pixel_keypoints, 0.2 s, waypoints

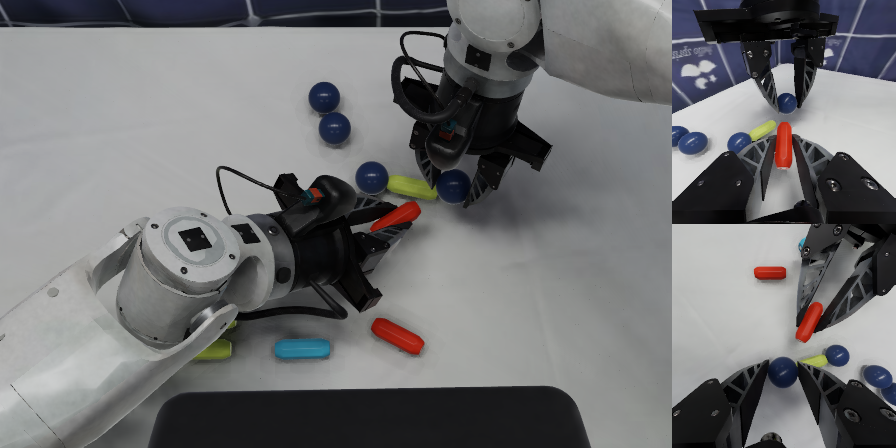R 115 -40 909, -9 61 79, -86 -45 25, 34. L 53 -2 903, 73 -18 65, 54 75 -39, 18. Camera 854, -2 -46 -89

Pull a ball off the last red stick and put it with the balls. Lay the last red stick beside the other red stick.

R645299495638447497600419494 L461534497563512499548482494
